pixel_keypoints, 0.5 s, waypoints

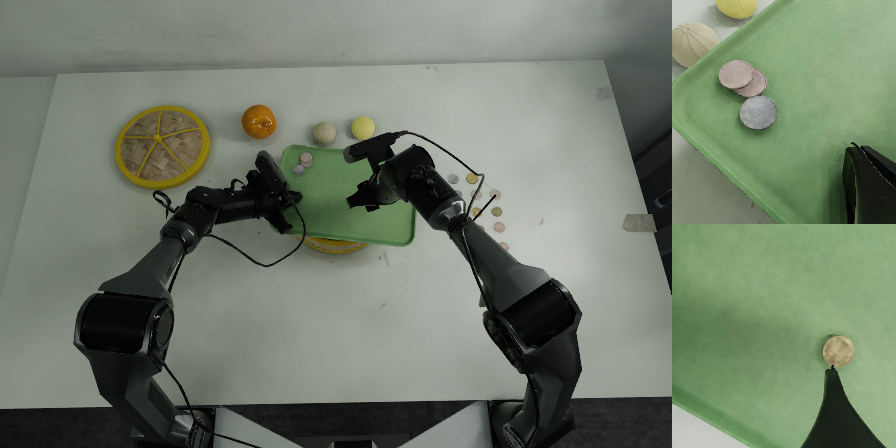R 81 -58 867, -11 10 99, 92 -38 13, 35. L -83 -54 912, 65 -13 75, 53 79 -32, 0. Camera 912, -2 -36 -93

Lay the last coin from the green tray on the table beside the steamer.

R546450556522471549546457549 L413470500462467500457455500
